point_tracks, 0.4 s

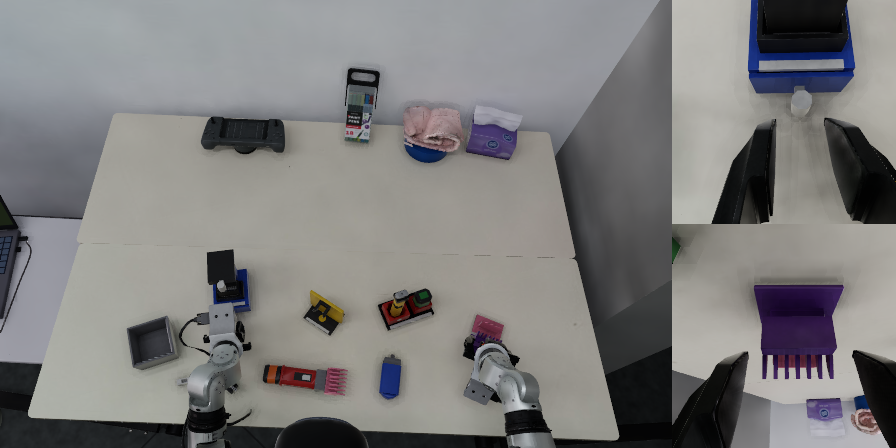R 312 254 1049, 19 -2 98, -92 -36 18, 64. L -222 215 1074, -10 -29 95, 99 -11 7, 29. Camera 1099, 1 -47 -88
0: (493.5, 363.6, 0.932)
1: (507.1, 355.2, 1.042)
2: (467.6, 338.9, 1.057)
10: (224.8, 356.3, 0.960)
11: (242.4, 324.4, 1.076)
12: (219.3, 327.4, 1.073)

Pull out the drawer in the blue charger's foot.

0: (493.6, 363.5, 0.931)
1: (507.3, 355.3, 1.042)
2: (467.3, 338.8, 1.057)
10: (226.7, 351.2, 0.974)
11: (243.7, 320.3, 1.090)
12: (221.2, 323.1, 1.087)
